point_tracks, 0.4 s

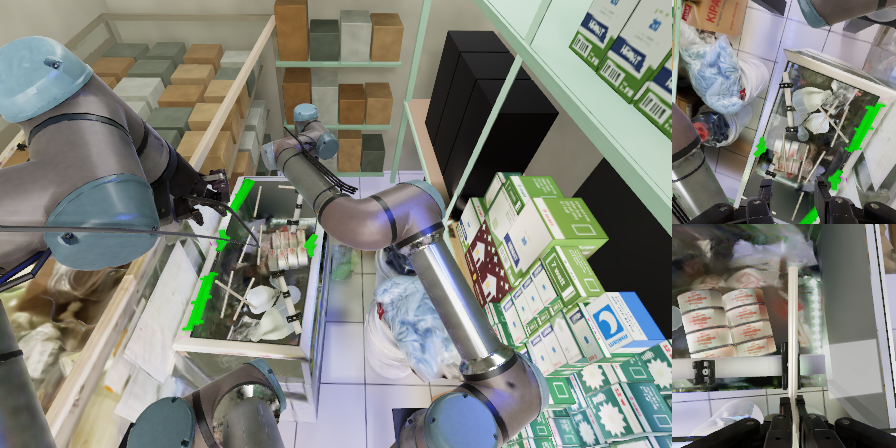R -99 -142 1256, -1 66 75, 11 -75 66, 6. L -214 -19 561, 12 32 94, -94 34 0, 36. Camera 894, 1 -66 -75
0: (308.3, 161.0, 1.166)
1: (309.4, 188.7, 1.247)
2: (310.5, 184.1, 1.264)
10: (167.1, 181.1, 0.448)
11: (193.6, 218.4, 0.561)
12: (225.0, 207.0, 0.561)

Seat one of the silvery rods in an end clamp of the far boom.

0: (309.7, 160.6, 1.167)
1: (310.8, 187.9, 1.251)
2: (311.5, 184.3, 1.264)
10: (167.1, 181.1, 0.448)
11: (193.8, 218.3, 0.561)
12: (225.0, 207.0, 0.561)
